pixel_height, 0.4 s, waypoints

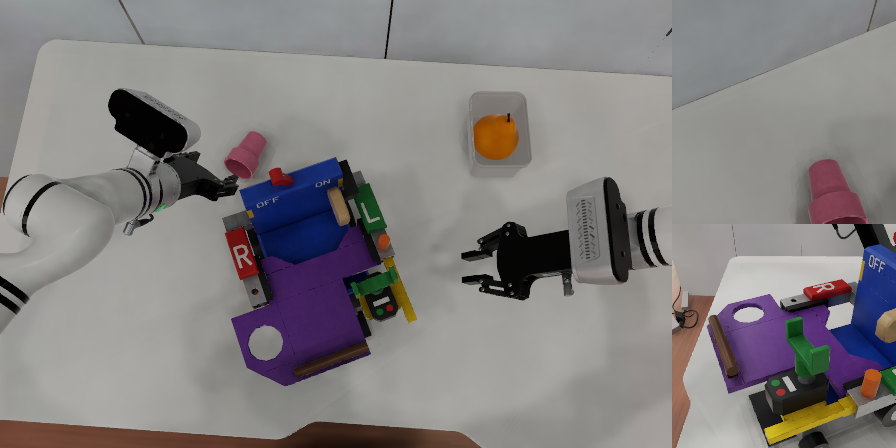R 169 757 181, -71 71 2, 3 0 100, 25. L -174 828 335, 26 84 47, 85 4 -53, 60. Camera 920, 0 95 30, 100 0 0

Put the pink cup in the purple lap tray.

R478266162500502500501 L221173088499483495501
